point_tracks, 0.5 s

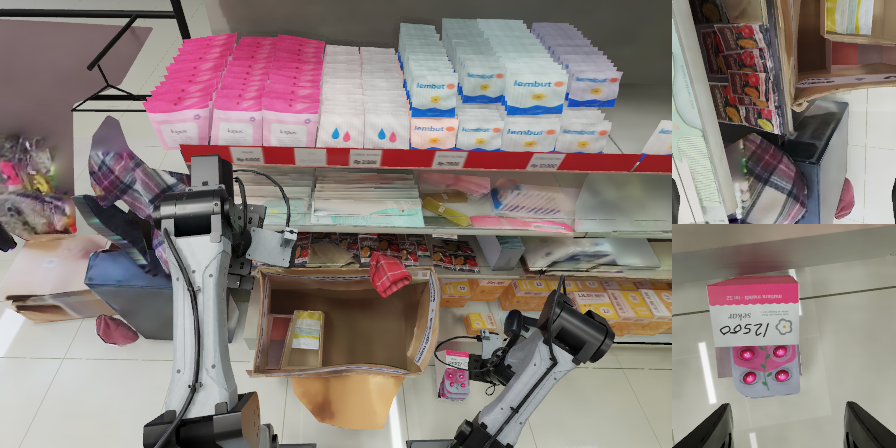R 419 418 1000, 4 30 95, 99 10 -7, 51. L -160 51 643, 6 25 96, -11 96 -25, 98. Camera 1268, 2 -63 -77
0: (495.7, 371.3, 0.886)
1: (466.7, 365.3, 1.003)
2: (491.5, 368.4, 0.997)
10: (227.6, 237.4, 0.527)
11: (245.6, 282.7, 0.628)
12: (256.6, 221.1, 0.657)

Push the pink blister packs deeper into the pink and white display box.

0: (493.5, 375.0, 0.885)
1: (464.0, 370.7, 1.000)
2: (488.2, 373.8, 0.996)
